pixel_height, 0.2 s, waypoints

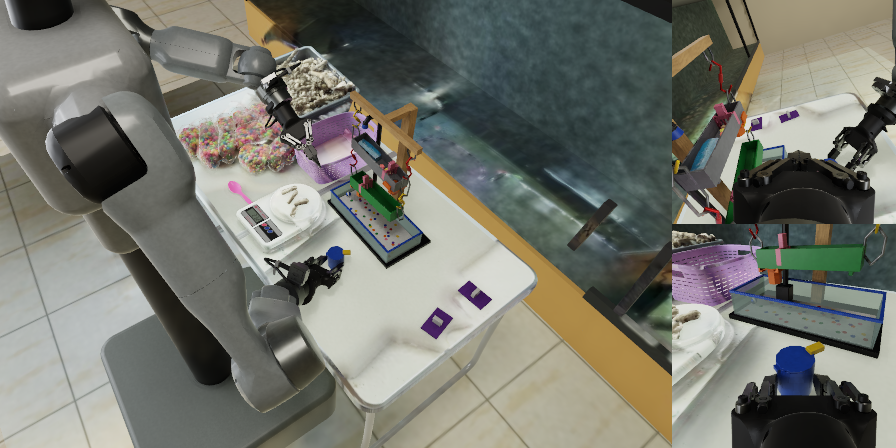R -4 1041 725, 42 50 76, 87 -1 -49, 45. L -43 811 854, 56 51 -66, -82 23 -52, 0. Camera 1059, 0 77 63, 100 0 0

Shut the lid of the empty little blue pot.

R335262017500500500511 L319165248500500500500
